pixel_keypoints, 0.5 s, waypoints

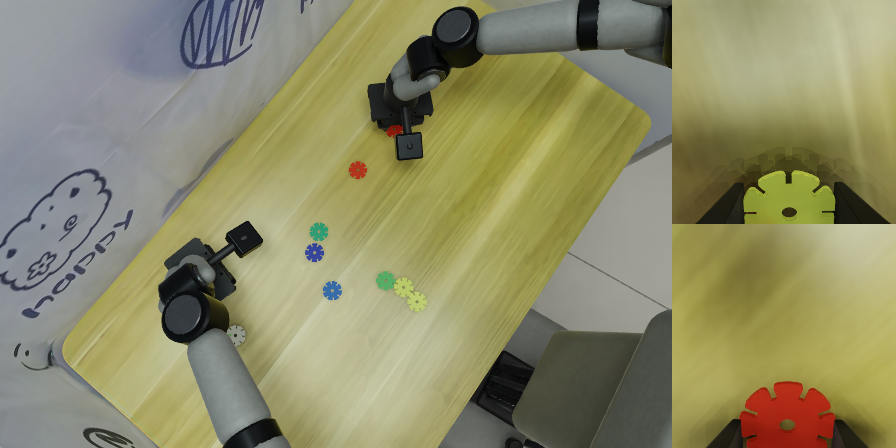R 107 -182 916, 0 28 96, -99 11 -3, 32. L -201 90 848, 6 13 99, 62 77 -14, 31. Camera 875, 0 -19 -98

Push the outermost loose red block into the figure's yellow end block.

R567296495572347495547352495 L358578492387589495379574490
